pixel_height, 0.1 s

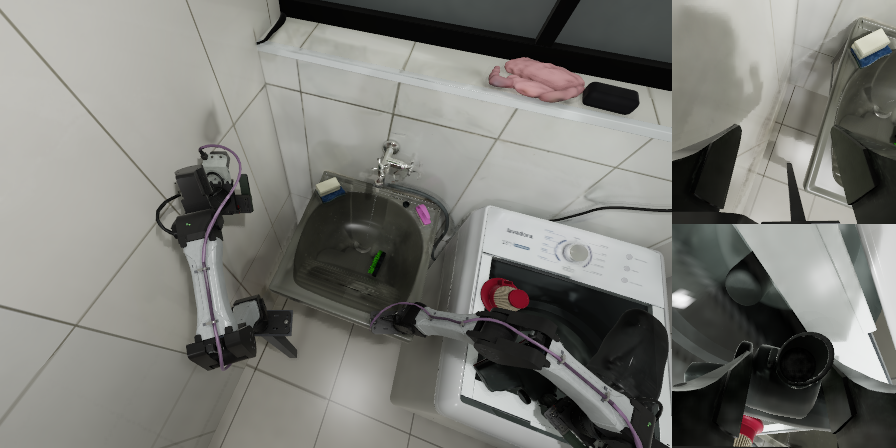R 567 877 -21, 26 96 7, -79 25 -56, 63. L -285 667 471, 2 53 84, 100 -1 -1, 87. Camera 985, 0 87 50, 100 0 0

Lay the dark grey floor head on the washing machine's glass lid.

R556408119493501502499 L233197319500500500500
